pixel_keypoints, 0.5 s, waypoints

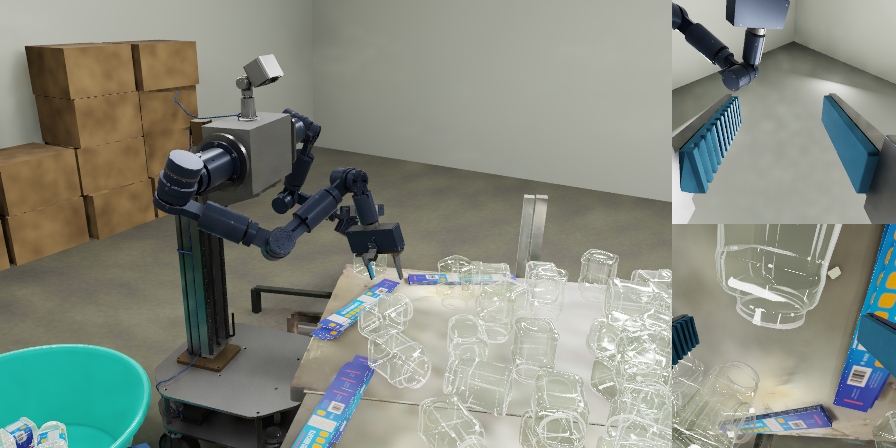R 149 152 1764, 29 90 32, -81 6 58, 92. L 114 -54 2142, 13 -4 -99, 99 -4 13, 47. Camera 909, 0 -94 -34

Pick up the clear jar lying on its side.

R544511513570566506542564514 L526481500539477500523478500
